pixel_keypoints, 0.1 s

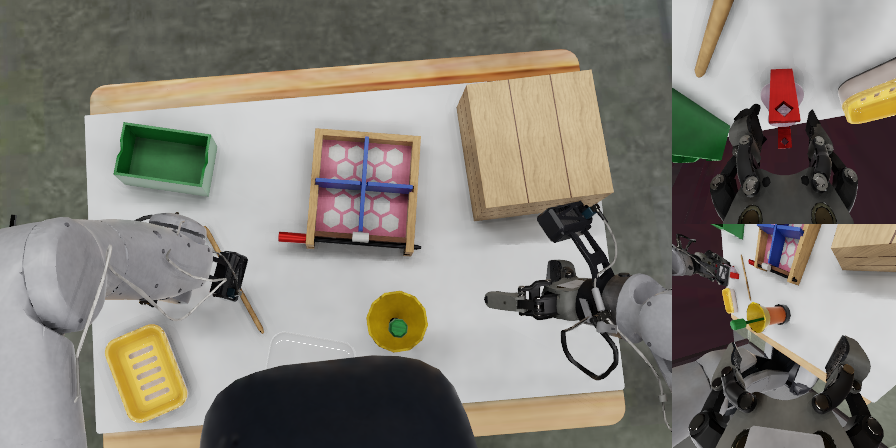R 237 84 1157, -65 -9 75, 75 -17 63, 120. L -273 74 1314, -27 12 96, -22 96 -18, 59. Camera 1345, 0 -17 -99

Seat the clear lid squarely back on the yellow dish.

R756616500643614499710578501 L323559457313614461328523463
